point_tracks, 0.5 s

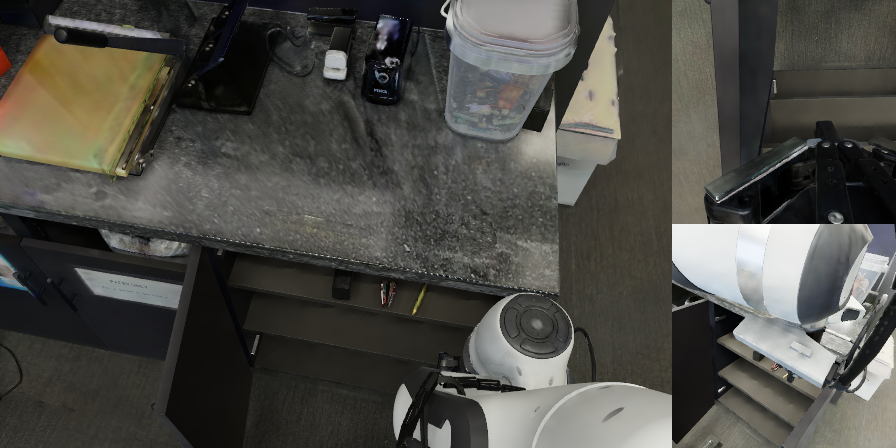R 210 239 877, 4 43 90, -98 -18 13, 0. Camera 1110, 0 -56 -83
0: (490.4, 365.3, 0.768)
1: (481.2, 382.9, 0.875)
2: (468.0, 380.1, 0.878)

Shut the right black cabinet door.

0: (549.0, 383.3, 0.739)
1: (531.5, 403.4, 0.843)
2: (517.6, 400.3, 0.846)
